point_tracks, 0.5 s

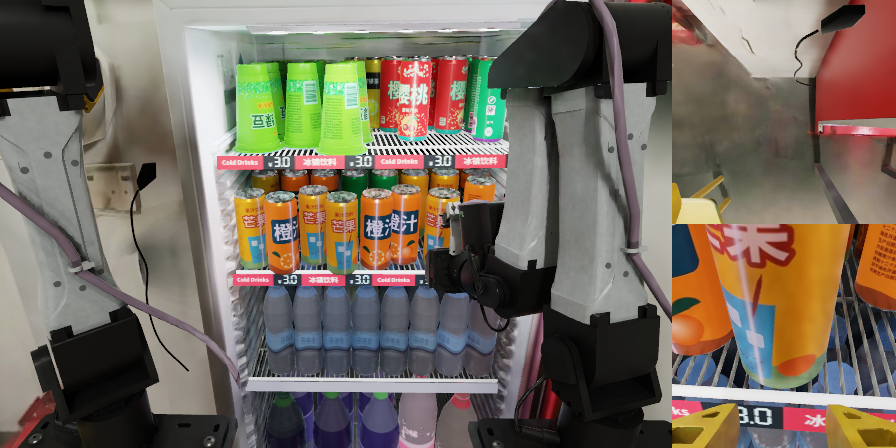R 189 67 718, -4 -2 100, 100 -2 4, 36. L -383 -161 574, -1 63 78, 100 1 1, 94. Camera 371, -1 -93 -38
0: (475.5, 274.5, 0.598)
1: (432.9, 264.7, 0.717)
2: (466.0, 263.8, 0.719)
10: (-6.4, 11.4, 0.480)
11: (91.4, 103.1, 0.574)
12: (5.2, 102.0, 0.573)

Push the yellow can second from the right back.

0: (470.5, 263.7, 0.636)
1: (430.1, 257.5, 0.755)
2: (460.7, 255.6, 0.758)
10: (-6.4, 11.3, 0.480)
11: (91.4, 103.0, 0.574)
12: (5.2, 102.0, 0.573)
